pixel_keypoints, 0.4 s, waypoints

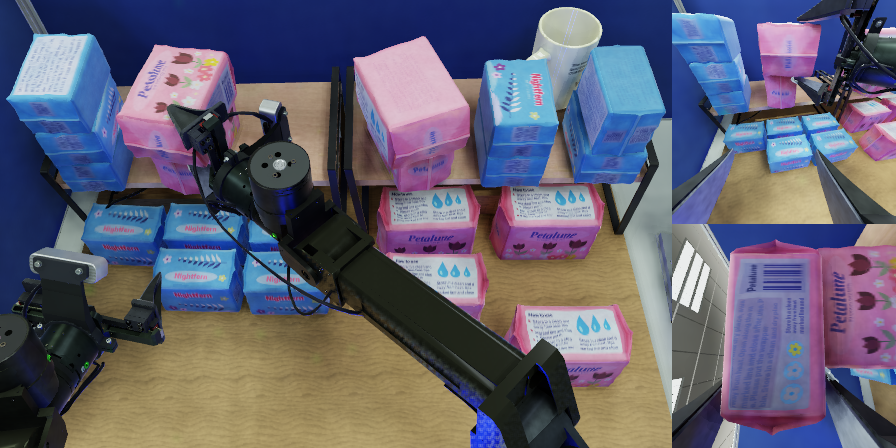R -182 -103 761, -74 -55 40, 5 54 84, 88. L -252 59 740, 24 -64 73, 97 16 -17, 88. Camera 859, -6 -55 -83

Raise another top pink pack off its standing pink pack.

R416452503343352536354395475 L246645535341546531256523531
